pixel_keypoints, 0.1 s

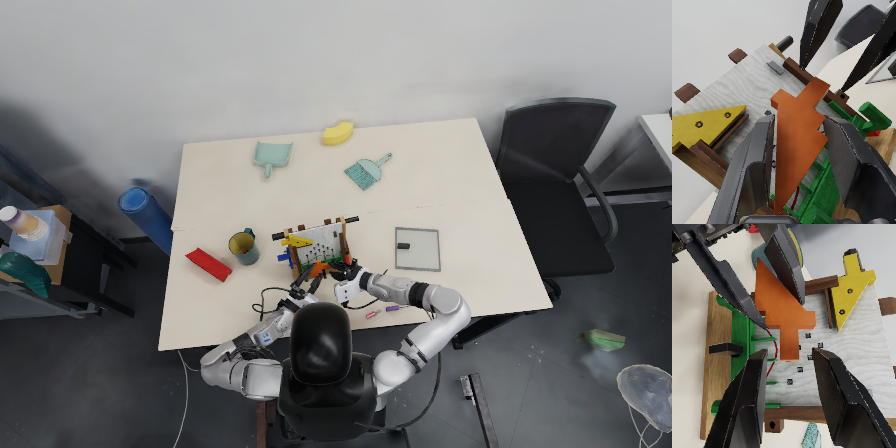R -11 128 1021, -80 -22 55, -10 -87 -49, 29. L -54 136 1029, 56 -79 24, 67 60 44, 32. Camera 1110, -2 -48 -88

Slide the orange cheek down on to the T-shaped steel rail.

R529584505495573503493556507 L457624500483574493479568507
